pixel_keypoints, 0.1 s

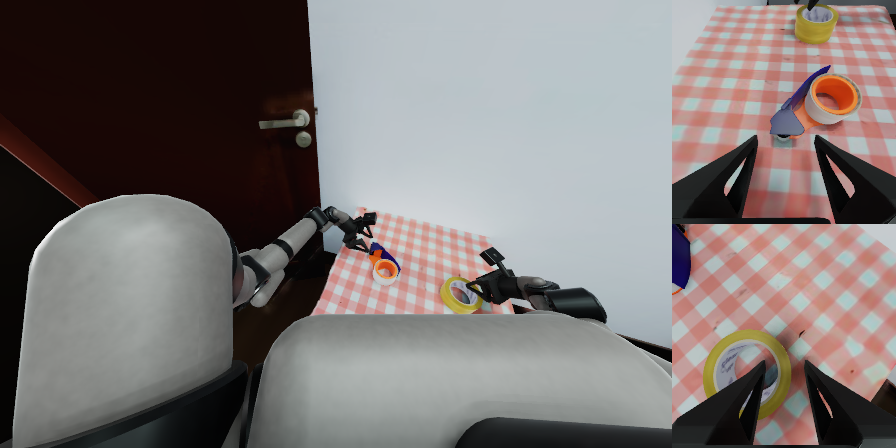R 448 192 607, -24 21 95, 91 -29 30, 46. L 121 72 707, 72 62 32, -30 69 -66, 69. Base. Camera 623, 0 -69 -72

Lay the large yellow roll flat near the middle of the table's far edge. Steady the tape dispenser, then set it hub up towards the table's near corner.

R676598526627598518642585523 L513504512533548506537519516 B500500500
